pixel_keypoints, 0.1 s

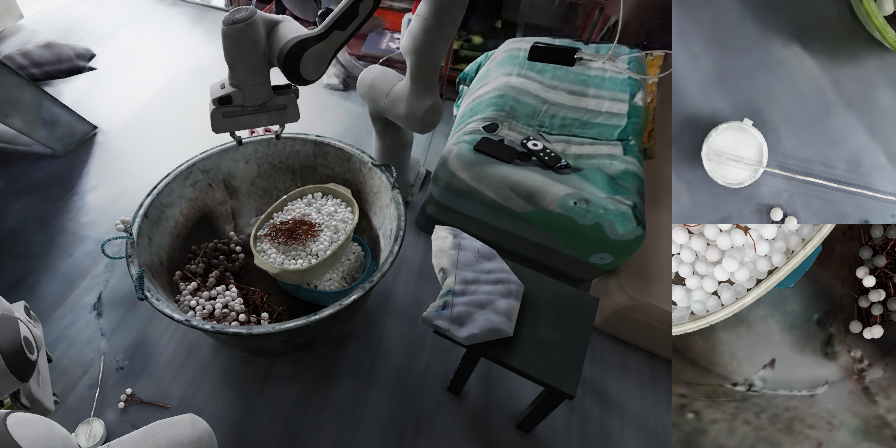R -182 -203 1093, 1 70 71, -97 18 -17, 78. L -534 287 863, 4 66 75, -49 -64 59, 77. Camera 1065, 0 -64 -77

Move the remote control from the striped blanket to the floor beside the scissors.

R432307478458372481419380482 L179686500212696502218766498
